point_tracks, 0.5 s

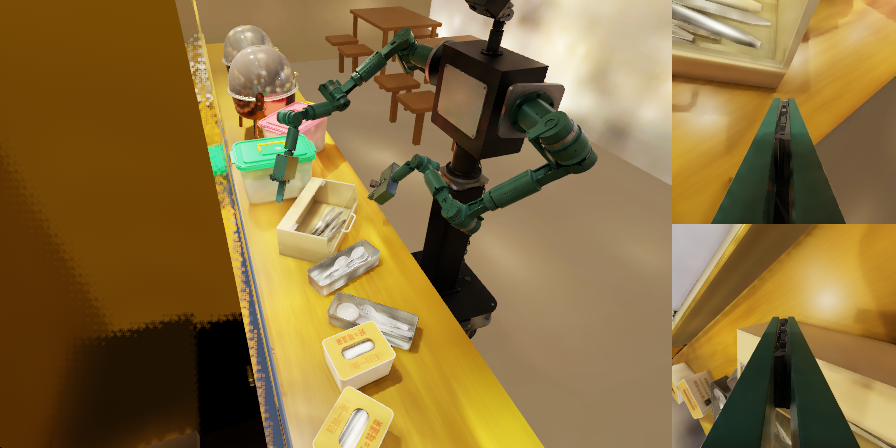R -212 -96 1420, -23 96 17, 16 -14 98, 0. L 147 -114 1583, -47 37 80, 29 -79 54, 0. Camera 1012, 0 -77 -63
0: (286.0, 167.1, 1.399)
1: (278.7, 198.8, 1.410)
2: (280.3, 198.4, 1.430)
10: (387.8, 183.8, 1.487)
11: (371.8, 195.0, 1.588)
12: (370.6, 198.6, 1.578)

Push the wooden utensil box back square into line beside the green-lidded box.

0: (286.0, 167.1, 1.400)
1: (278.7, 198.8, 1.410)
2: (280.3, 198.4, 1.430)
10: (379.6, 187.1, 1.418)
11: (367.9, 199.9, 1.526)
12: (365.2, 202.9, 1.515)
